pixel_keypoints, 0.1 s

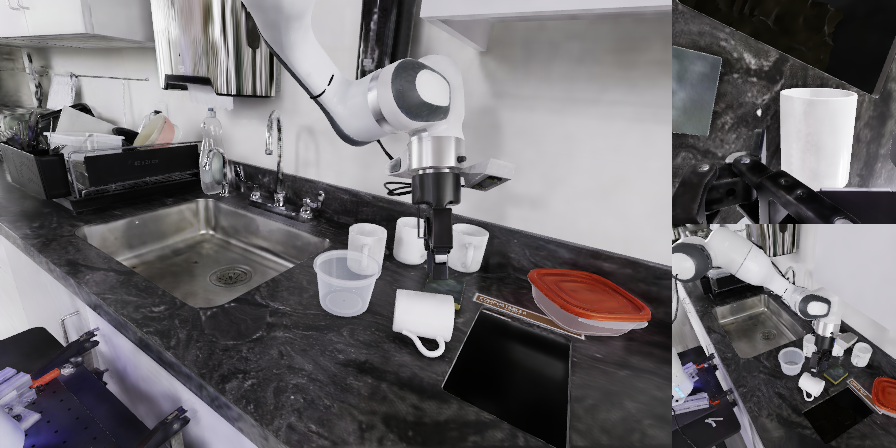R 159 84 541, 0 100 -4, -17 -4 -98, 89. Camera 497, 7 -93 -36

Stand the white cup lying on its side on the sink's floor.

R600493501596600495604614495
